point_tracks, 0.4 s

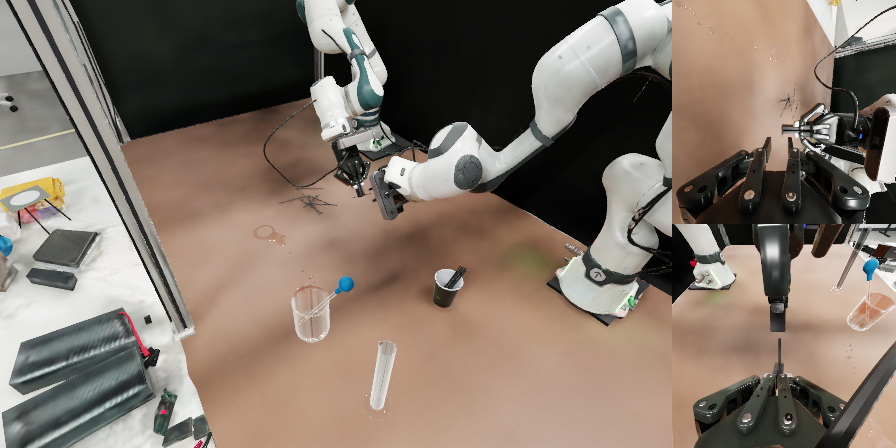R 75 -98 1072, 34 93 12, -83 36 -42, 3. L 114 -88 1004, -43 4 90, -34 -93 -12, 30. Camera 789, 0 -76 -65
0: (347.2, 155.2, 1.058)
1: (363.2, 191.2, 1.076)
2: (357.3, 193.5, 1.067)
10: (400.2, 188.2, 0.896)
11: (372.6, 185.6, 1.001)
12: (378.3, 201.8, 1.007)

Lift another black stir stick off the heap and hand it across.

0: (347.0, 155.0, 1.058)
1: (362.7, 191.1, 1.076)
2: (357.5, 193.2, 1.068)
10: (400.1, 188.7, 0.898)
11: (372.6, 186.4, 1.003)
12: (378.1, 202.2, 1.009)
